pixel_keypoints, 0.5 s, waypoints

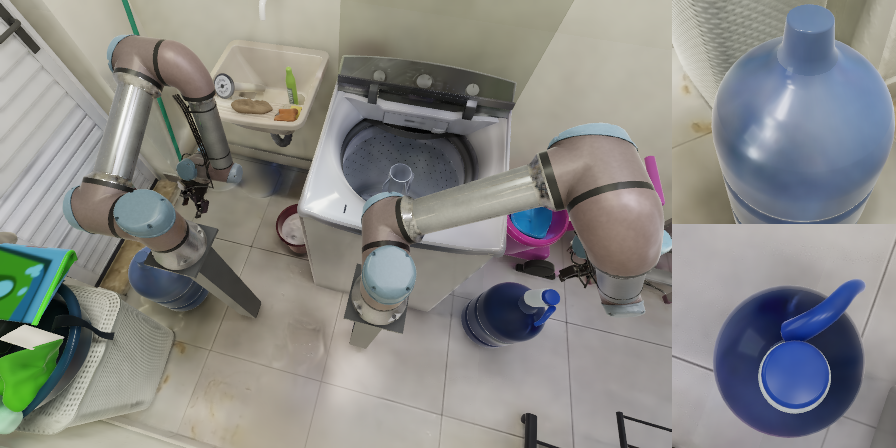R 794 178 1080, 0 45 90, -100 8 -4, 87. L -633 -55 1408, -44 76 48, -73 -61 30, 87. Camera 1788, 0 -45 -89

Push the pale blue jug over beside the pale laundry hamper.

R761561499753577499719581499 L363446496349468496364490496
